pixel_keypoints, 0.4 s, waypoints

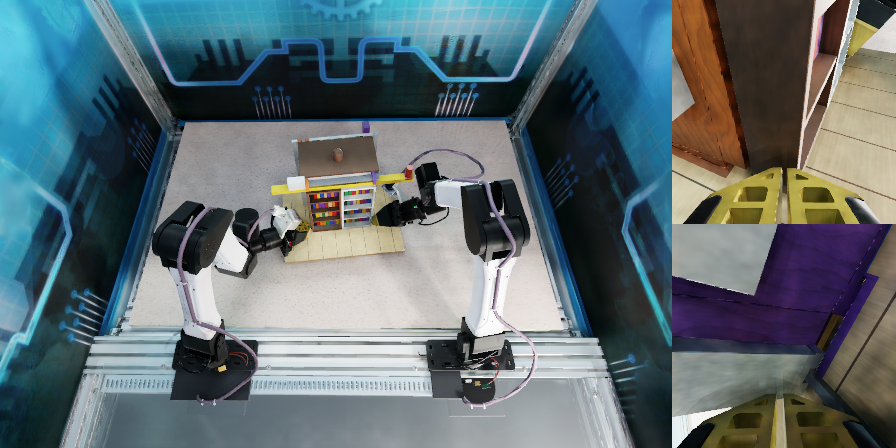R 112 -6 1035, -85 29 44, 46 1 89, 0. L -80 10 1024, 85 -27 46, 48 75 -45, 0. Camera 942, -2 -48 -88

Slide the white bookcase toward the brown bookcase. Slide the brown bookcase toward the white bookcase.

R579471489537489491540489491 L432520497473503496470495496
